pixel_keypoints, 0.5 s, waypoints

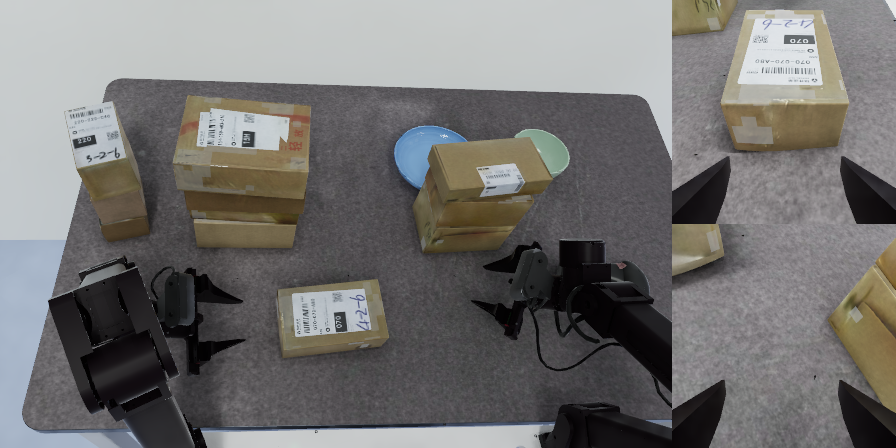R 265 110 936, -67 -1 74, 40 -85 35, 68. L -165 161 867, 83 12 55, 14 90 -41, 64. Camera 911, 11 -54 -84

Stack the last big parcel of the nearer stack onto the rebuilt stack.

R668629528593644481603580488 L328643500403681501400611499
